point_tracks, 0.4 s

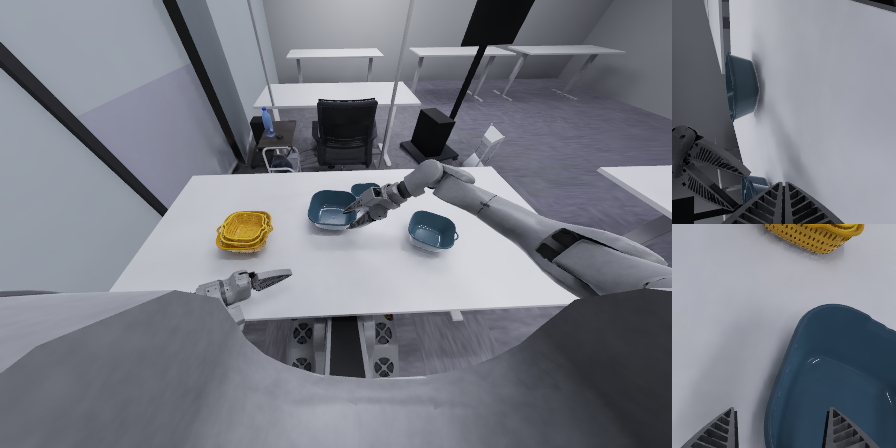R 48 -17 746, -66 36 66, -20 -93 31, 59. L -157 160 610, 83 -17 54, -30 68 67, 0. Base. Head 0 51. Camera 672, -1 -64 -77
0: (371.9, 207.2, 0.667)
1: (350.3, 229.1, 0.734)
2: (346.0, 210.8, 0.758)
10: (247.8, 286.2, 0.546)
11: (287.2, 274.7, 0.617)
12: (288.0, 271.6, 0.603)
base: (0.000, 0.000, 0.000)
head: (0.000, 0.882)

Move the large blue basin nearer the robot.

0: (366.6, 212.6, 0.698)
1: (346.4, 233.4, 0.765)
2: (342.2, 215.3, 0.789)
10: (247.8, 286.1, 0.546)
11: (287.3, 274.6, 0.617)
12: (288.0, 271.6, 0.603)
head: (0.000, 0.881)
